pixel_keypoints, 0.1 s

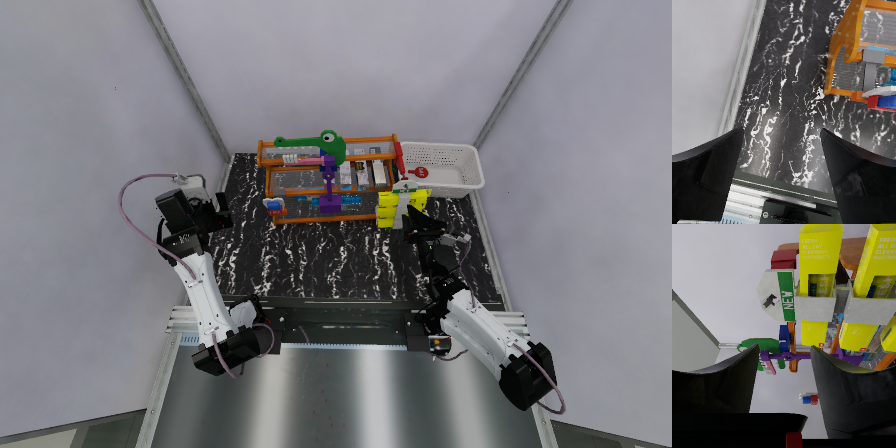R 224 -34 818, -5 -91 42, -5 42 90, 56. L -367 -23 795, -16 -42 89, 98 -18 9, 84. Camera 975, -1 -49 -87

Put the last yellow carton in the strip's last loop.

R576546537571488563566505543 L367516500398484501360493500
